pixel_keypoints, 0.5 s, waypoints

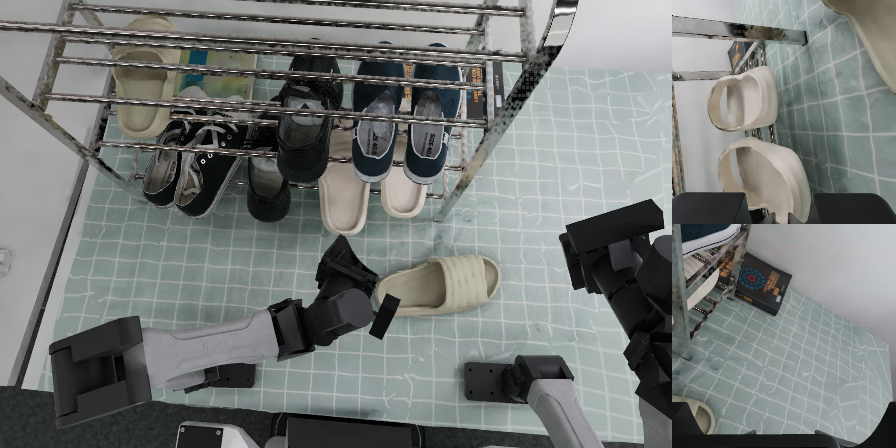R 379 33 653, 6 -60 80, 89 -33 -32, 49. L 7 33 819, 41 -62 68, -17 68 72, 10. Camera 915, 0 -30 -96

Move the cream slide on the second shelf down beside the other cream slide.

R793623500729545501782521499 L481570543506515539510502546
